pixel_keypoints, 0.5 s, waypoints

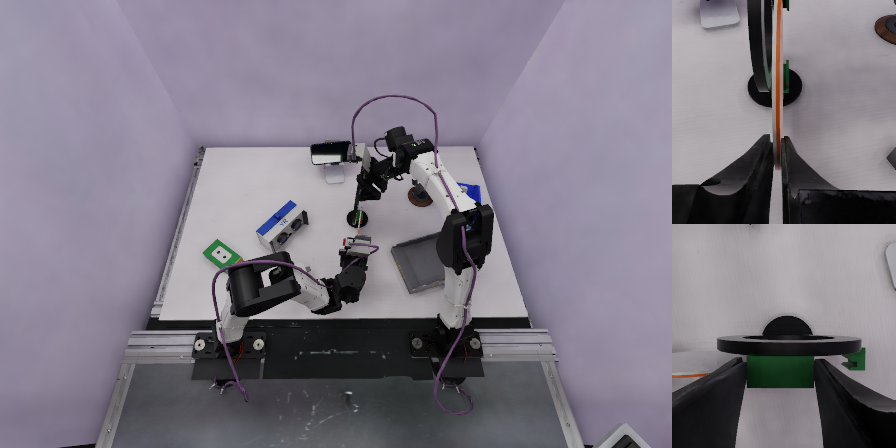R 80 -104 967, -72 25 65, 18 -84 52, 46. L 63 56 960, 16 -82 55, 99 14 -7, 4. Camera 951, 0 -52 -85

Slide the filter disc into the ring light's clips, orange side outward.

R559429500524459505527440495 L515574511523521510519520510
